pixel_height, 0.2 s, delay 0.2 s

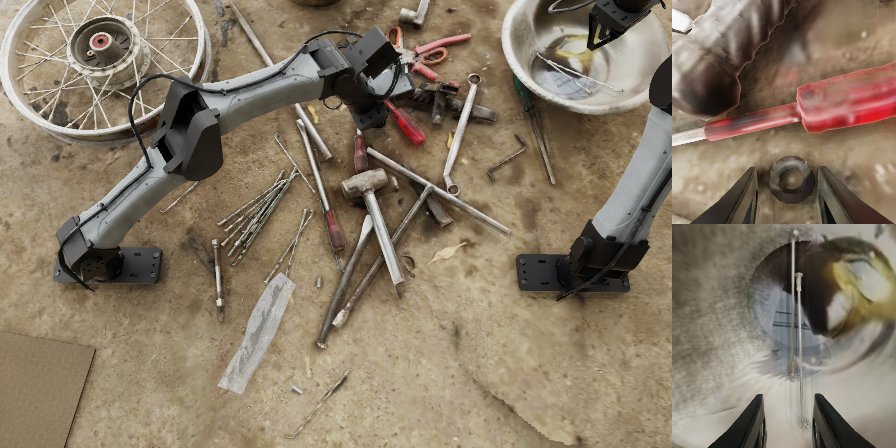R 489 630 556, 2 100 -1, 79 -1 61, 29. L 80 764 477, 41 89 17, 37 0 -93, 36. Camera 767, -1 96 29, 100 1 0

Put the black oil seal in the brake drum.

R604035152500500500501 L378117001499500501501
